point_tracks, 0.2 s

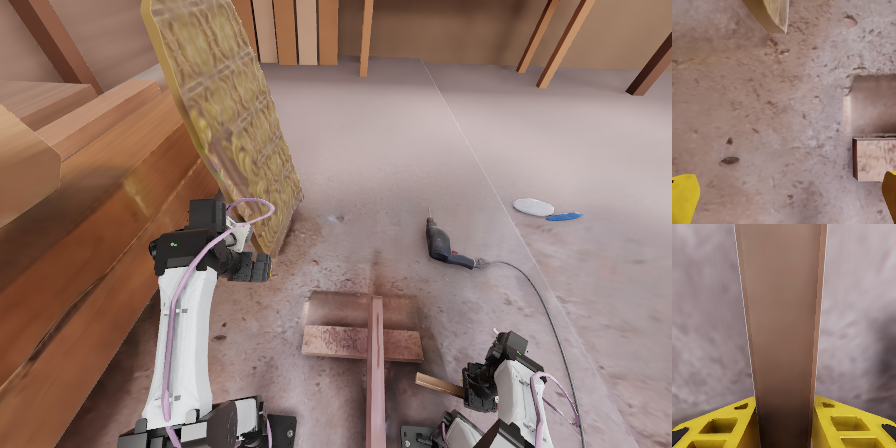R 346 446 679, -2 69 72, -28 69 -67, 24. L -225 107 619, 0 28 96, 100 4 -1, 94. Camera 842, 1 -69 -72
0: (488.4, 382.1, 0.593)
1: (467.4, 384.6, 0.694)
2: (468.5, 403.3, 0.664)
10: (220.5, 261.4, 0.504)
11: (265.7, 269.7, 0.619)
12: (218.2, 267.5, 0.620)

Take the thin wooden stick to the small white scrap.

0: (488.8, 381.4, 0.593)
1: (467.6, 386.2, 0.691)
2: (468.5, 399.9, 0.669)
